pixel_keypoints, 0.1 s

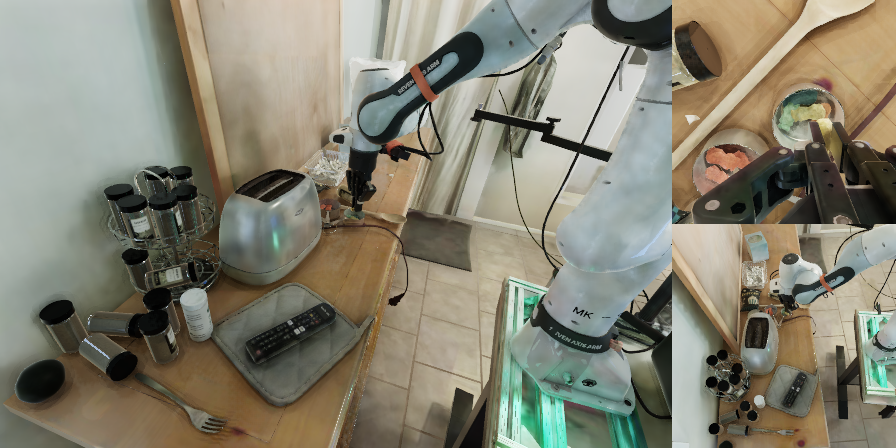R 58 -51 904, -7 84 53, 39 51 -76, 12. Camera 795, 5 -84 -54

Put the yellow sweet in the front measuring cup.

R523421516517477512520482522
